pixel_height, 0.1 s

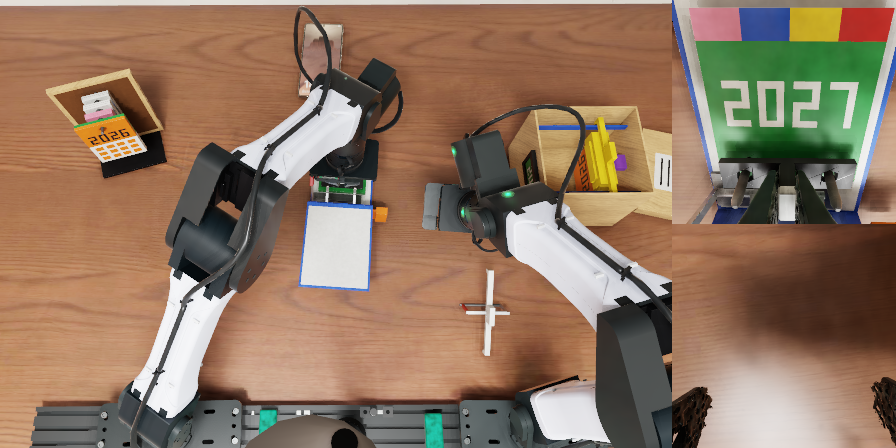R 199 818 319, 1 92 39, 100 2 -7, 93. L 11 847 381, -2 100 1, 100 2 -7, 7. Camera 883, 0 94 34, 100 0 0

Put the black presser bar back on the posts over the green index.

R463208066500500500499 L342181031500500500493
